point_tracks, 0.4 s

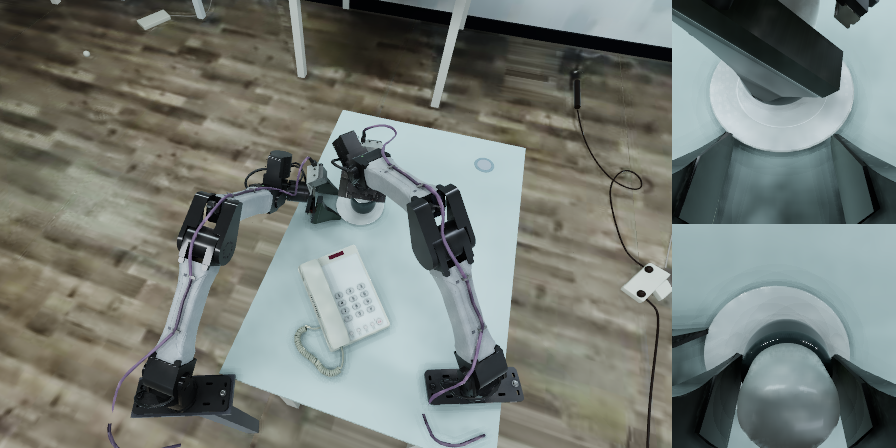R 77 -79 1075, 14 0 99, 98 15 -14, 72. L 3 -58 1090, 98 10 17, 1 84 -54, 80. Camera 905, -2 -54 -84
0: (360.2, 192.3, 0.956)
1: (347.4, 193.5, 1.082)
2: (380.1, 198.3, 1.068)
10: (294.8, 198.8, 1.070)
11: (337.3, 218.3, 1.063)
12: (337.0, 189.4, 1.117)

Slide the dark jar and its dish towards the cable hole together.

0: (376.4, 192.9, 0.948)
1: (361.8, 195.9, 1.072)
2: (391.1, 199.2, 1.063)
10: (313.5, 205.6, 1.070)
11: (356.3, 224.4, 1.069)
12: (353.7, 195.9, 1.124)
